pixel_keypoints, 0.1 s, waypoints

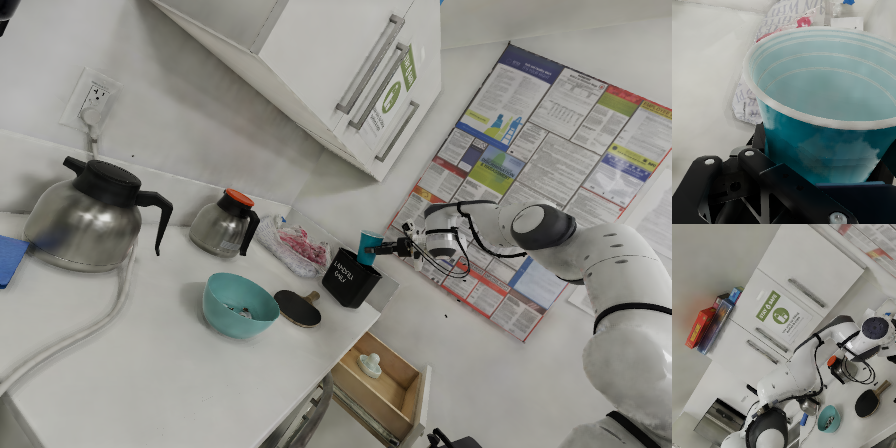R 121 93 1236, -95 6 31, 31 -9 95, 78. Camera 384, 53 -84 -12

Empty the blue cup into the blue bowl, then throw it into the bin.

R559540510526545515531543505
